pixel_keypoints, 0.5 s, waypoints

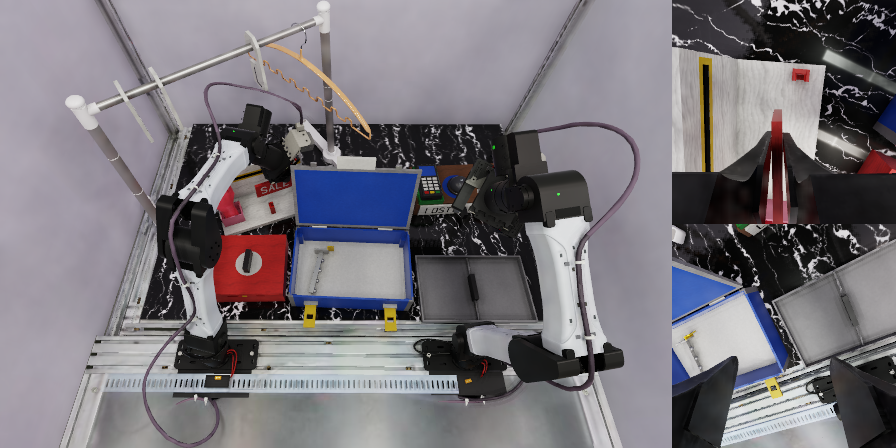R 287 -18 745, 11 -2 99, 88 46 -8, 76. L -137 -133 1009, 52 13 84, 41 83 -38, 8. Camera 947, 0 -50 -86

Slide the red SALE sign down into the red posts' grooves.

R658486502616470502662504501 L431415522463438514461430512
